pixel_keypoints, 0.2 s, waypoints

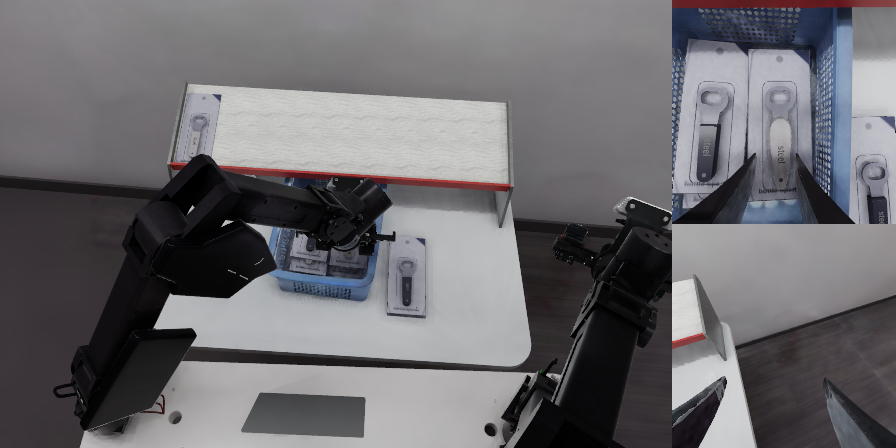R 426 35 867, 38 -34 86, 89 39 -24, 88. L 22 29 1052, 9 11 99, 99 8 -10, 35. Camera 943, 1 -55 -83

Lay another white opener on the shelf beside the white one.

R777583501740513501810555500 L510519509529529508497526508
